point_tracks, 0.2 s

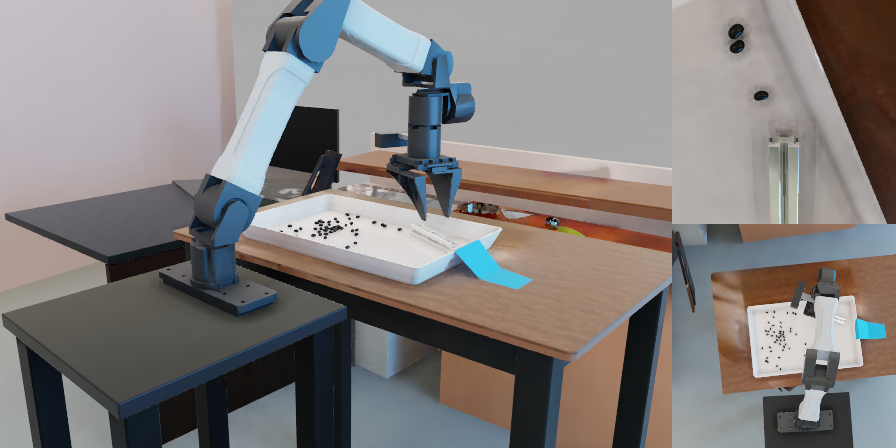R 170 -20 1077, 0 96 27, 91 -11 39, 44. Camera 336, 0 -96 -28
0: (438.4, 141.8, 1.045)
1: (419.6, 214.0, 1.065)
2: (451.3, 210.1, 1.089)

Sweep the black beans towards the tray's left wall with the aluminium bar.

0: (437.8, 143.3, 1.046)
1: (418.7, 215.4, 1.065)
2: (450.6, 211.4, 1.091)
